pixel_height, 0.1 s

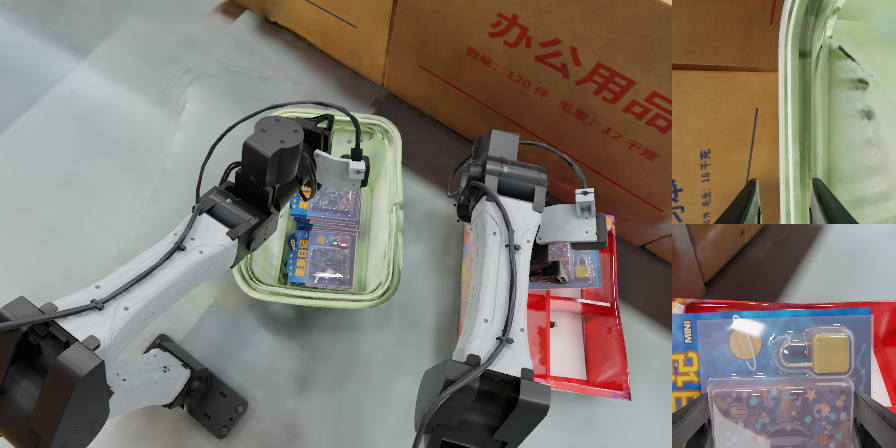R 329 616 175, 80 56 -21, -19 -10 -98, 69. L -16 579 372, 42 39 82, -5 91 -41, 25. Camera 783, 0 94 34, 100 0 0

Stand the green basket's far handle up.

R568255165499499501494 L327129203499500500501
